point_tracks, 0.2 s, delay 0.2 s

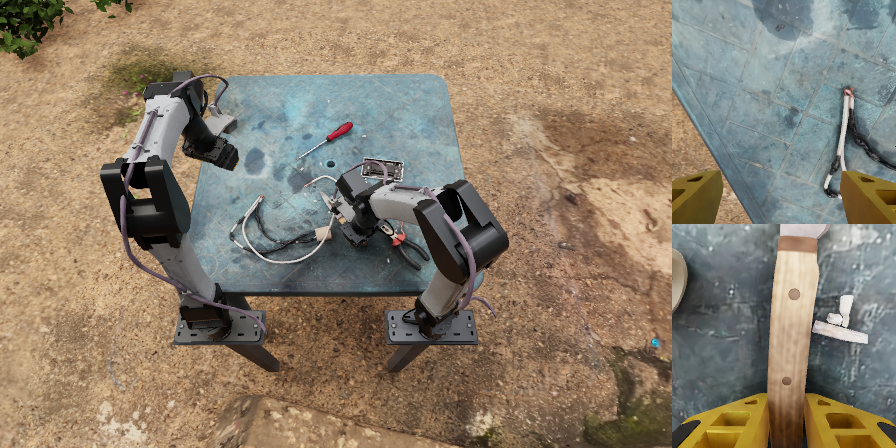R 56 31 968, -12 34 93, 75 -58 31, 16. L -297 -158 917, 8 34 94, 92 33 -20, 60. Camera 885, -2 -47 -88
0: (365.8, 219.7, 0.856)
1: (352.2, 239.6, 0.962)
2: (362.0, 231.7, 0.973)
10: (197.4, 134.3, 0.805)
11: (232.0, 166.1, 0.909)
12: (204.8, 156.8, 0.925)

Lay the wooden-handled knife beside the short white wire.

0: (370.0, 208.0, 0.833)
1: (359.4, 222.8, 0.947)
2: (366.5, 220.4, 0.950)
10: (197.4, 134.3, 0.805)
11: (232.1, 166.1, 0.909)
12: (204.7, 156.7, 0.925)
